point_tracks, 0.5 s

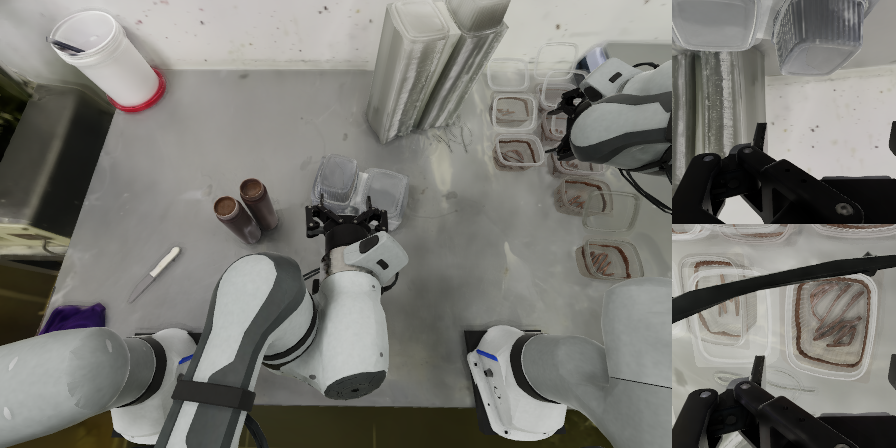R 525 -223 680, 2 -6 100, -3 100 6, 88. L 18 -52 553, -1 -68 74, -100 -6 -7, 87. Camera 717, 0 -35 -94
0: (594.2, 117.3, 0.560)
1: (551.1, 110.9, 0.676)
2: (548.0, 155.4, 0.683)
10: (347.6, 241.2, 0.464)
11: (318.3, 196.3, 0.549)
12: (371.5, 199.6, 0.557)

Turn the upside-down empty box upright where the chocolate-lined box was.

0: (594.1, 117.3, 0.560)
1: (551.0, 110.9, 0.676)
2: (548.0, 155.4, 0.683)
10: (327.0, 207.5, 0.499)
11: (311.3, 170.1, 0.592)
12: (360.4, 180.7, 0.592)
